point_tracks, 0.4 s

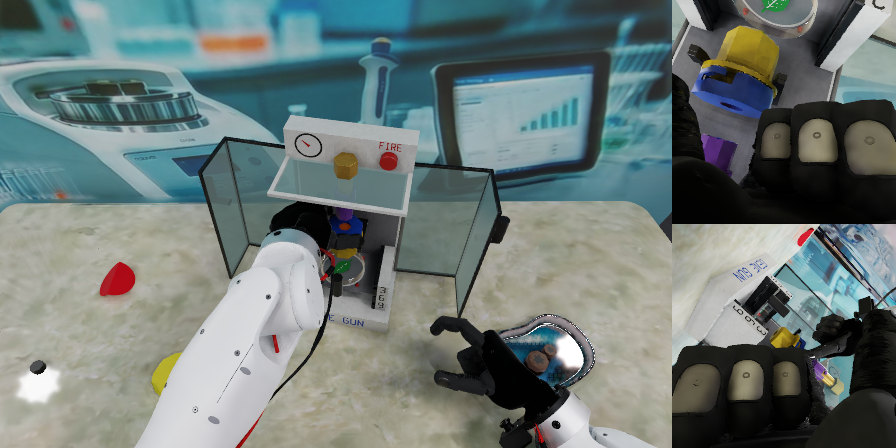R 154 199 632, -100 -3 8, -8 73 -68, 55, tips -50 -92 213, -49 -168 212, -15 -109 143, -2 -110 132, 8 -111 124. L -4 17 716, 62 13 77, -58 -59 57, 67, tips -46 88 211, -46 176 211, -10 112 139, 3 112 130, 13 114 120. Camera 715, 0 -70 -72
0: (520.6, 360.4, 0.622)
1: (436.3, 333.3, 0.658)
2: (440.8, 380.4, 0.606)
3: (-0.050, -0.092, 0.213)
4: (-0.049, -0.168, 0.212)
5: (-0.015, -0.109, 0.143)
6: (-0.002, -0.110, 0.132)
7: (0.008, -0.111, 0.124)
10: (282.8, 224.6, 0.623)
11: (319.4, 219.1, 0.740)
12: (348.6, 249.6, 0.691)
13: (-0.046, 0.088, 0.211)
14: (-0.046, 0.176, 0.211)
15: (-0.010, 0.112, 0.139)
16: (0.003, 0.112, 0.130)
17: (0.013, 0.114, 0.120)

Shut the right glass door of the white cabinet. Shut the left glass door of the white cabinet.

0: (577.8, 333.4, 0.591)
1: (486.7, 304.0, 0.644)
2: (488.9, 346.4, 0.594)
4: (-0.048, -0.167, 0.212)
10: (227.3, 241.3, 0.597)
11: (276.4, 232.2, 0.713)
12: (303.0, 266.2, 0.661)
13: (-0.045, 0.088, 0.211)
